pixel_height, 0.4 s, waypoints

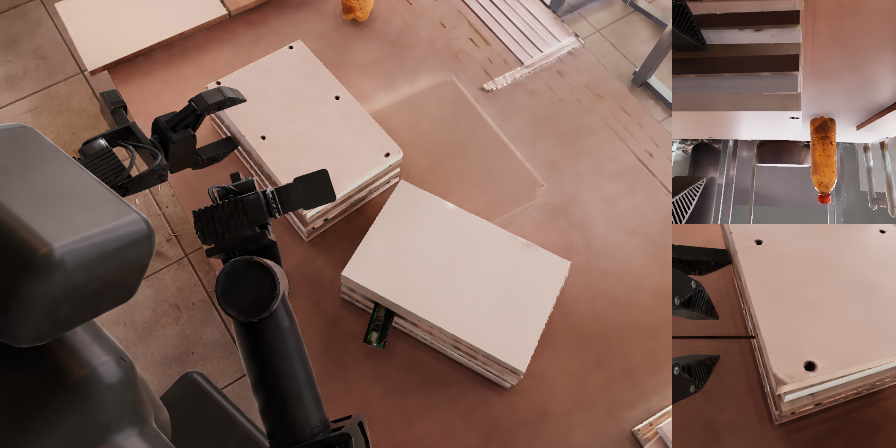R -135 905 470, -6 86 52, 29 51 -81, 32. L -152 878 619, 76 30 58, 24 -95 17, 103. Camera 978, 0 90 43, 100 0 0

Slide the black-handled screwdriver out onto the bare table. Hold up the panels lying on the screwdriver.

R254203062499500499485 L252113100500500500500
